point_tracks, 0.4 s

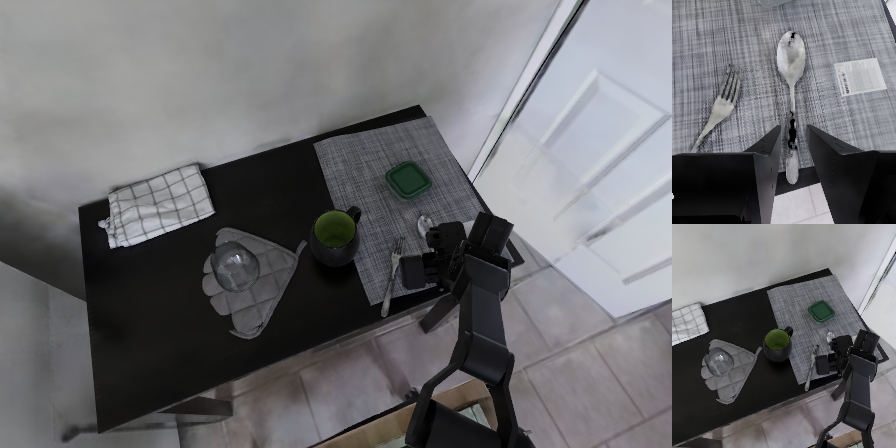R 213 78 780, -3 -4 100, 99 -15 2, 23. Camera 768, 0 -46 -89
0: (459.5, 271.3, 0.661)
1: (428.8, 263.1, 0.780)
2: (449.0, 260.1, 0.781)

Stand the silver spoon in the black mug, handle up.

0: (456.4, 270.6, 0.679)
1: (426.9, 262.8, 0.798)
2: (446.0, 259.9, 0.799)
